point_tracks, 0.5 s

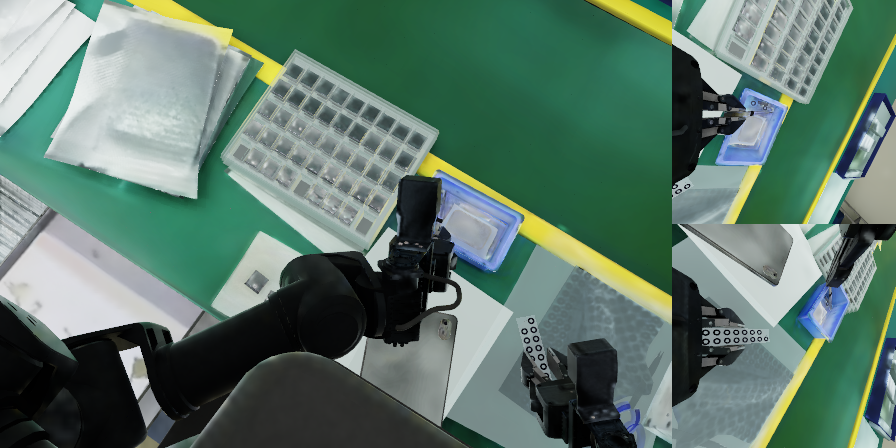R 297 202 851, -7 -37 93, 99 -14 2, 28. L 143 20 851, 33 -32 89, 94 15 -30, 8. Camera 899, 0 -23 -97
0: (578.3, 419.0, 0.740)
1: (524.2, 365.3, 0.851)
2: (556.8, 360.5, 0.852)
10: (416.8, 269.5, 0.744)
11: (444.1, 239.2, 0.847)
12: (424.6, 236.2, 0.855)

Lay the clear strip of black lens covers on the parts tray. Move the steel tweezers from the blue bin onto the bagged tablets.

0: (582.7, 423.6, 0.720)
1: (526.9, 369.0, 0.831)
2: (558.2, 364.4, 0.833)
10: (417.0, 276.9, 0.710)
11: (442.2, 243.9, 0.813)
12: (427.9, 241.7, 0.819)
